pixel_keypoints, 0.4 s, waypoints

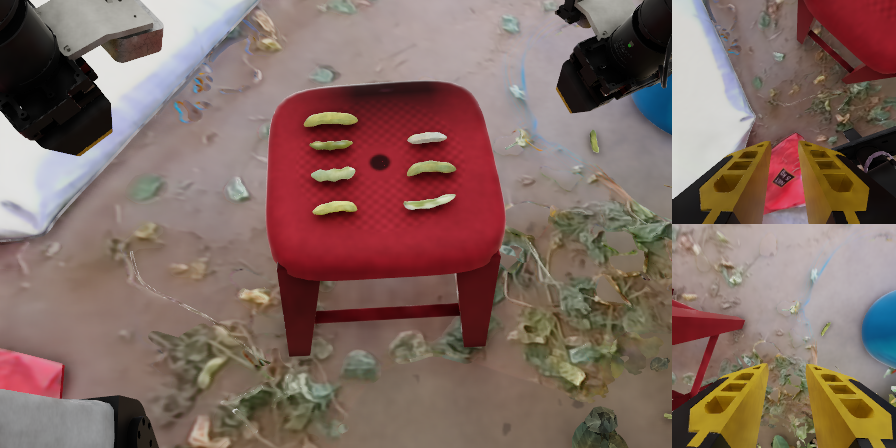R 295 -153 671, -9 24 97, 90 -40 18, 37. L -221 -88 491, 3 33 94, 67 69 -26, 27. Camera 687, -6 -54 -84

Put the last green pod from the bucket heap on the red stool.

R808282697749329681795331657 L159209500260375499226317501
